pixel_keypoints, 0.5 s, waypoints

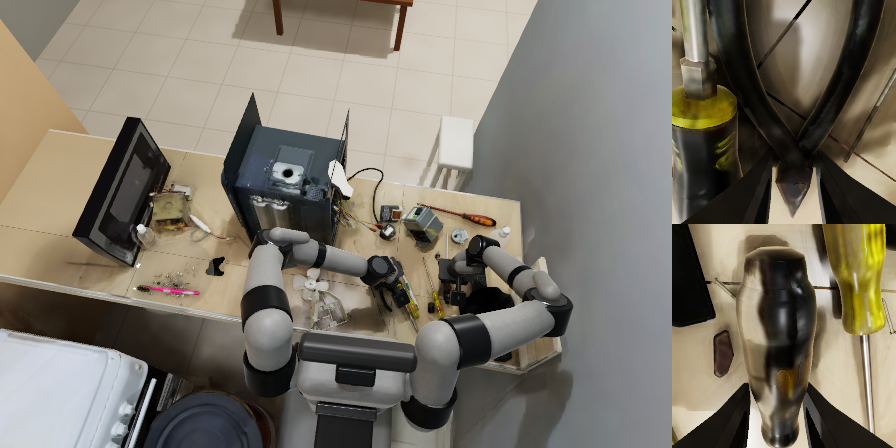R 355 177 1296, -1 46 89, -99 -9 4, 31. L 136 177 1298, -9 37 93, -86 44 -25, 26. Camera 1242, 2 -46 -89

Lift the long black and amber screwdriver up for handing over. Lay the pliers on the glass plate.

R621563501614584501608584501 L551569500540586502546582497
